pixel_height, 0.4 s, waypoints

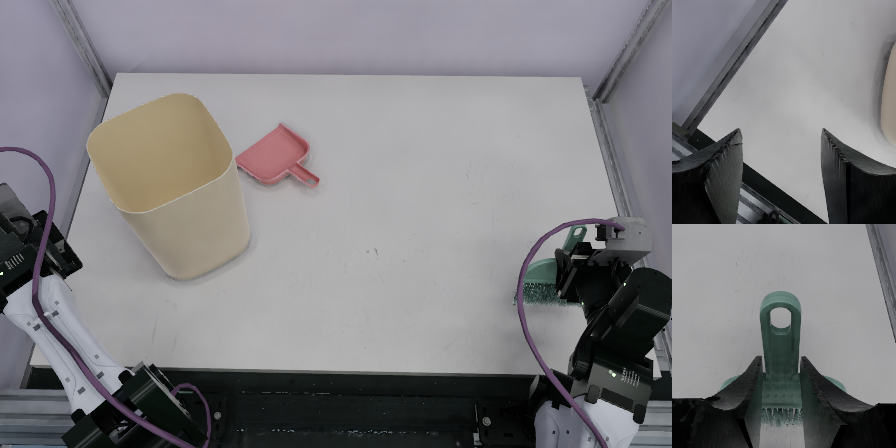R 359 765 388, 3 26 97, 100 2 -4, 24. L -461 780 375, -41 72 56, 80 -1 60, 55. Camera 956, -1 87 50, 100 1 0

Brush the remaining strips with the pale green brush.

R569255186500498499476 L049267177500500500499
